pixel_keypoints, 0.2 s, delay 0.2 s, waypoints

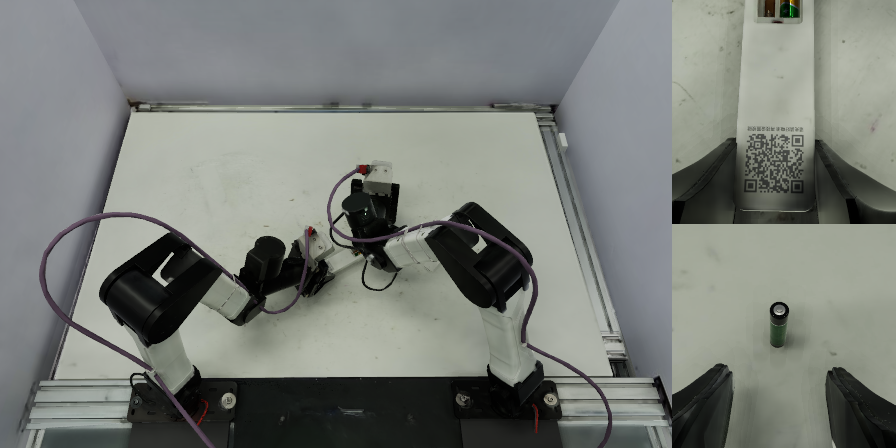R 93 -65 1079, 18 -67 72, 98 13 -12, 44. L -22 98 1018, 78 -21 59, 54 72 -44, 36. Camera 945, -1 -51 -86

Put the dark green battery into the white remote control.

R533506491525450490555457491 L445589499493571508489561492
